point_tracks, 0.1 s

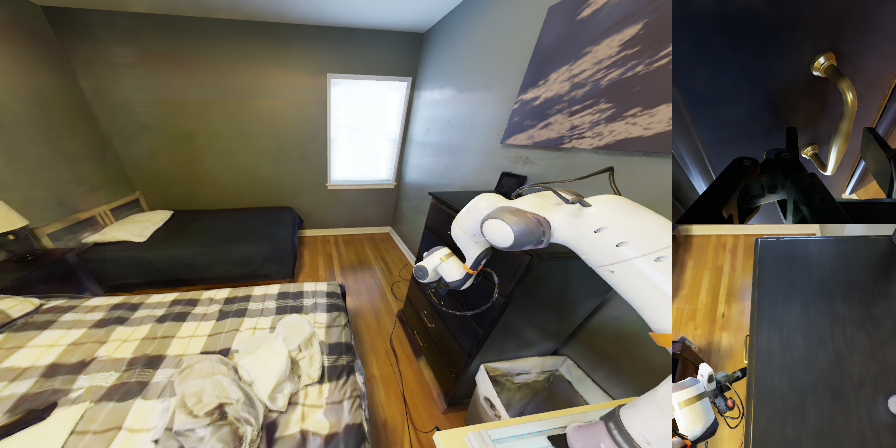R 591 248 1032, 70 14 70, -51 79 35, 44. Camera 353, 2 -89 -46
0: (436.8, 270.0, 0.947)
1: (447.9, 265.0, 1.021)
2: (439.6, 273.2, 1.043)

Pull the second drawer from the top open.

0: (437.5, 270.2, 0.953)
1: (447.7, 265.2, 1.029)
2: (439.9, 272.9, 1.050)
